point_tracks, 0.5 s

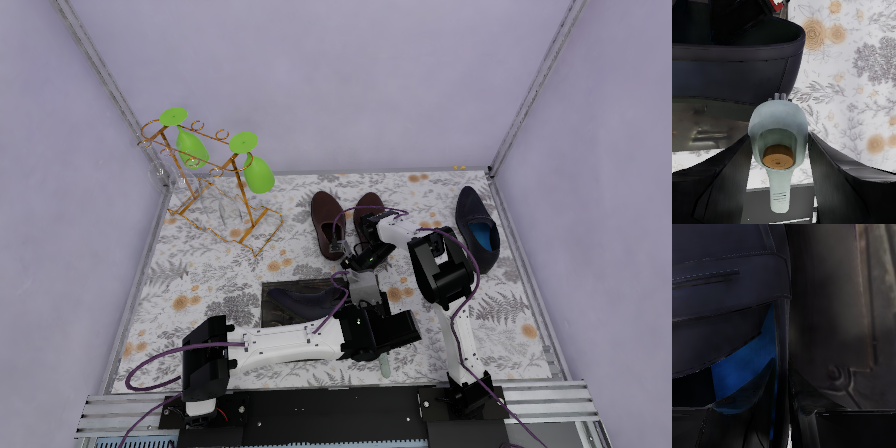R 37 203 988, -68 71 17, 17 -7 98, 8. L 90 228 851, 13 -16 98, 96 -22 -17, 43. Camera 973, 0 -56 -83
0: (380.2, 267.6, 0.967)
1: (348.8, 299.2, 0.974)
2: (350.2, 296.4, 1.001)
10: (372.5, 345.4, 0.734)
11: (387.2, 318.1, 0.846)
12: (361.4, 322.6, 0.856)

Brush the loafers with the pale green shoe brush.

0: (379.2, 269.2, 0.969)
1: (348.9, 301.0, 0.980)
2: (349.9, 299.0, 1.000)
10: (375.8, 345.6, 0.737)
11: (380.6, 318.2, 0.852)
12: (372.4, 319.8, 0.855)
